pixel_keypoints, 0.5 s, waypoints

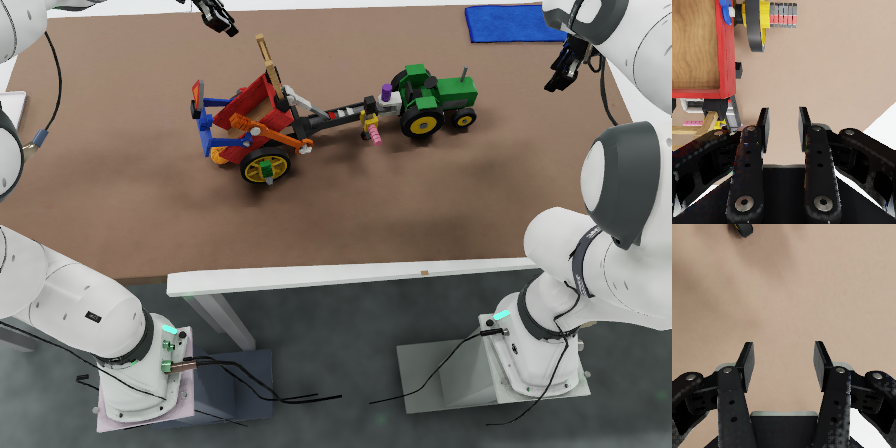R 462 -311 971, -6 29 96, 39 -87 29, 53. L -214 -399 919, 39 27 88, -33 -85 41, 28. Camera 914, 0 -44 -90

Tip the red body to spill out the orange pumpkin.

R749225500712304499721259501 L355139500394186500399213497
